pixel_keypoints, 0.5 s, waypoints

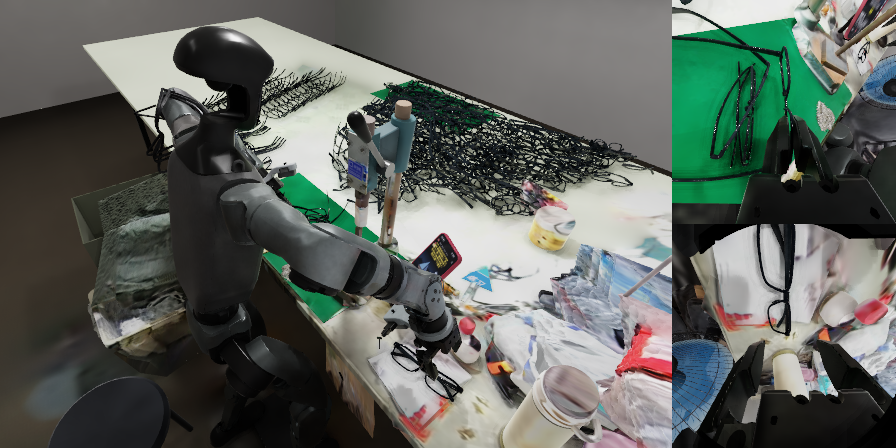R 182 230 633, 34 78 52, 69 -58 43, 59. L -113 -28 953, 65 75 13, -6 23 -97, 4. Camera 665, 0 -76 -65

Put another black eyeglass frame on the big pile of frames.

R593634500593733498622678502 L421396460453453463455452456
